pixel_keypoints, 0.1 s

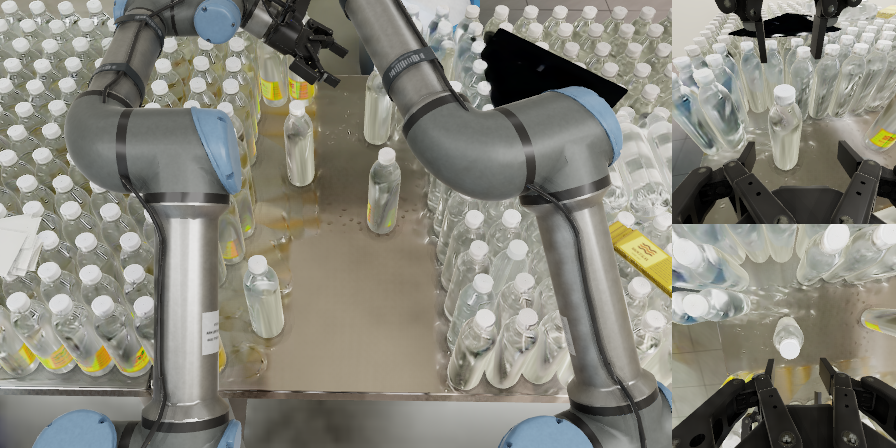R 89 -354 1266, -1 60 80, -7 80 -60, 52. L 14 -317 1331, 83 44 33, -19 79 -59, 88. Camera 1077, 0 -59 -80

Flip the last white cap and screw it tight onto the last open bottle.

R555139457551194470550246451 L441212463487287463498235465
